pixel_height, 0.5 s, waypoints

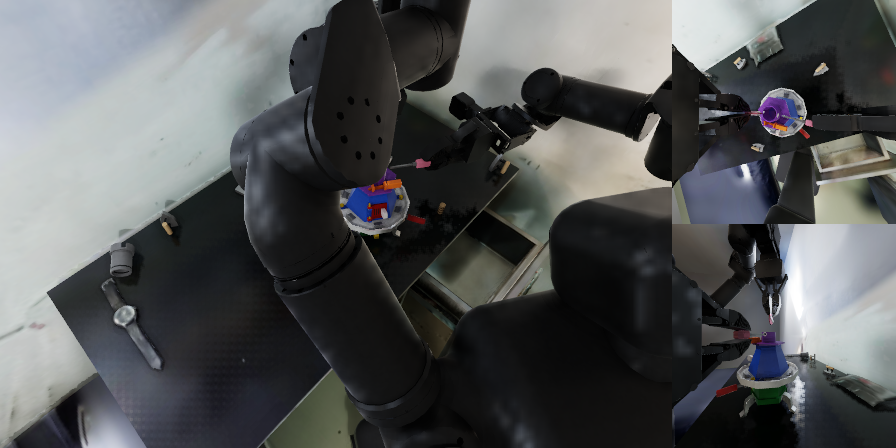R 193 564 541, -89 0 -46, 0 100 0, 15. L 58 495 498, -10 99 -6, 40 -1 -92, 3. Camera 767, 1 83 56, 100 -1 0

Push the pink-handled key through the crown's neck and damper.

R426159203500500500485 L371152262500500500497
